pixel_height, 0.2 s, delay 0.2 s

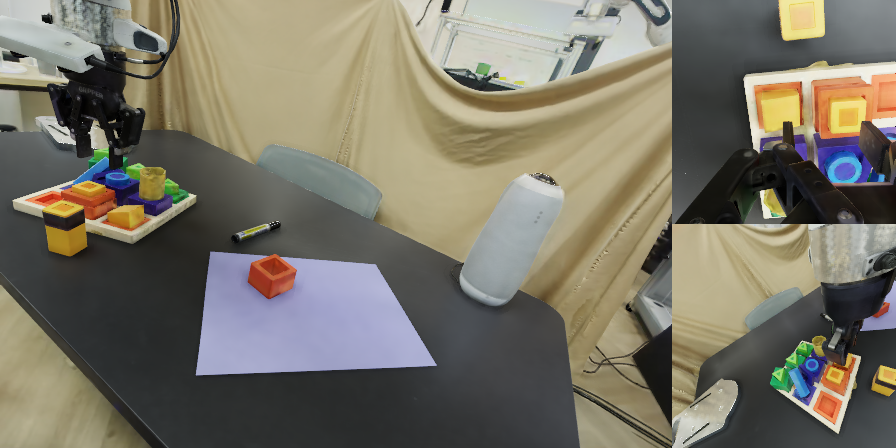R -330 221 528, -1 100 3, -98 -1 20, 53. Camera 347, 11 41 90, 97 -25 0

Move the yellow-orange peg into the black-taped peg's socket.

R089167096497493499501
